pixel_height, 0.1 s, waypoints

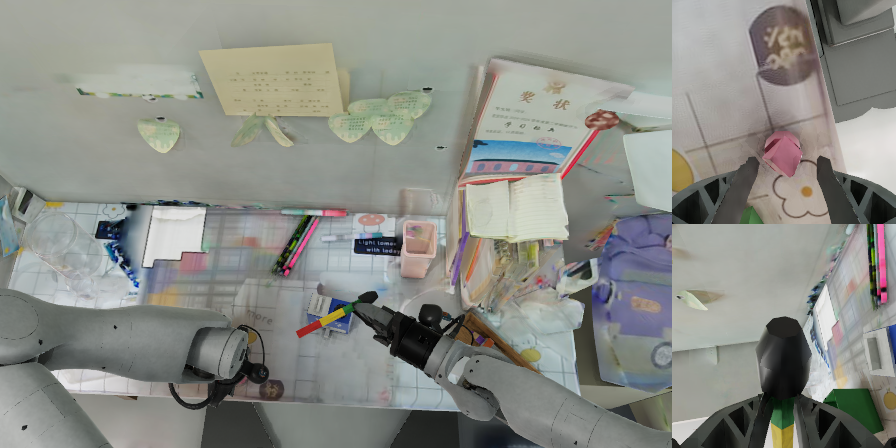R 25 1037 298, -82 16 55, 9 98 -16, 14. L -205 1188 203, -1 100 0, -32 0 -95, 40. Camera 1227, -1 91 41, 100 1 0

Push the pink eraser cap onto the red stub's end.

R355307190500501500486 L239376030500500500499
